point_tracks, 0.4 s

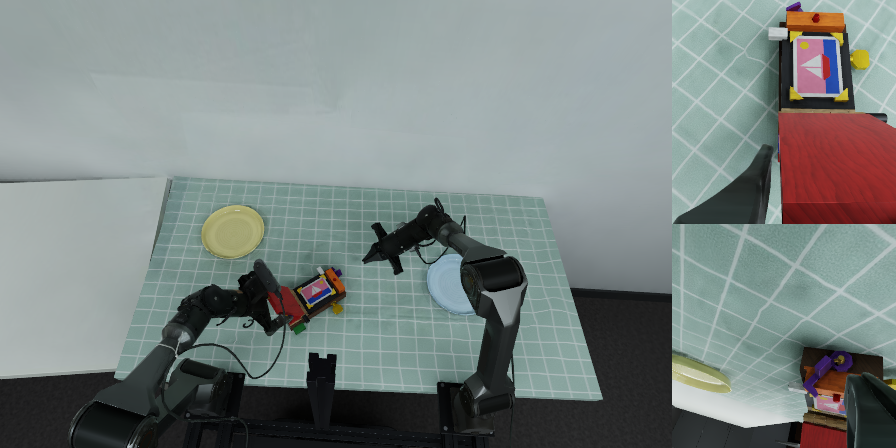R 87 97 1059, -65 48 59, 40 87 -27, 0. L -141 185 932, 49 15 86, 54 72 -44, 99. Camera 1025, 3 -53 -85
0: (401.3, 239.5, 0.988)
1: (366.7, 256.5, 1.061)
2: (369.8, 263.2, 1.056)
10: (241.5, 302.8, 0.829)
11: (288.9, 322.4, 0.906)
12: (265.1, 282.2, 0.958)

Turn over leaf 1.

0: (401.3, 239.6, 0.988)
1: (366.7, 256.5, 1.061)
2: (369.8, 263.1, 1.056)
10: (239.2, 301.3, 0.821)
11: (287.3, 320.9, 0.898)
12: (263.2, 280.2, 0.950)
